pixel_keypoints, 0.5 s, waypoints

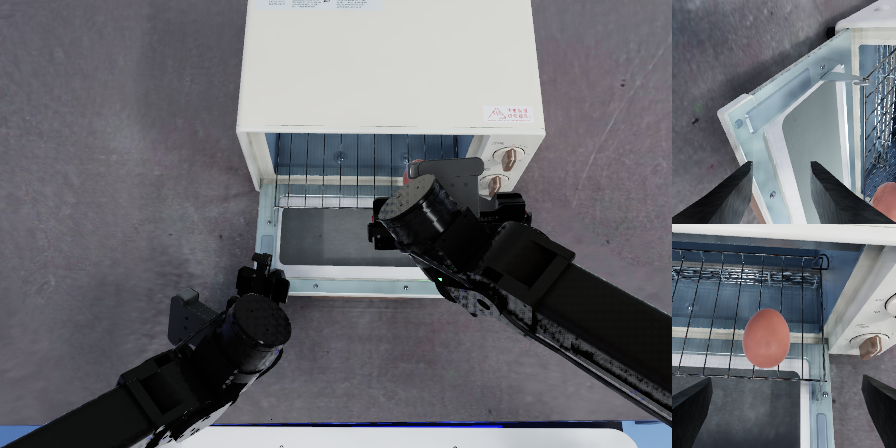R 123 -24 729, 3 -38 92, 100 -4 -5, 87. L -76 79 774, 23 -41 88, 20 -86 -46, 35. Camera 831, -2 -36 -93

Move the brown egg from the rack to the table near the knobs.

R600520535542461527633461531 L410696542444587536439633534
